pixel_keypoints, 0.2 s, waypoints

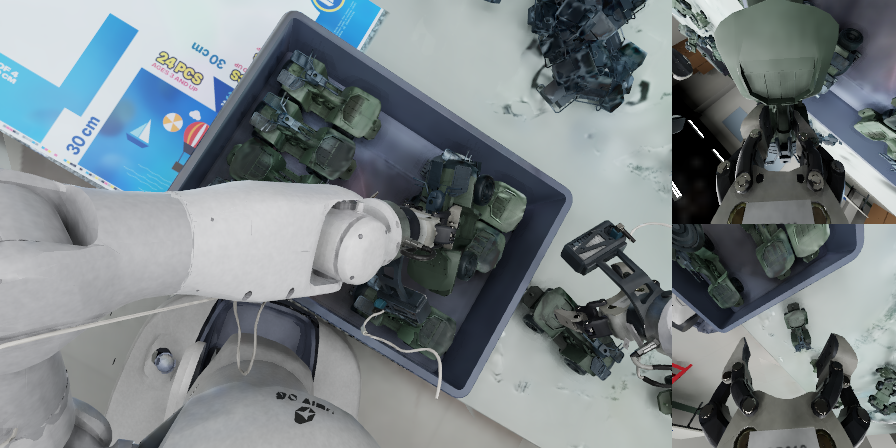R 350 103 738, -18 -5 98, 87 -48 13, 96. L 154 -3 752, 64 -7 76, -75 -27 60, 27. Camera 956, 14 -6 -99

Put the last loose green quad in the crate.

R815649539733647538774605530 L560500477591492480604499505
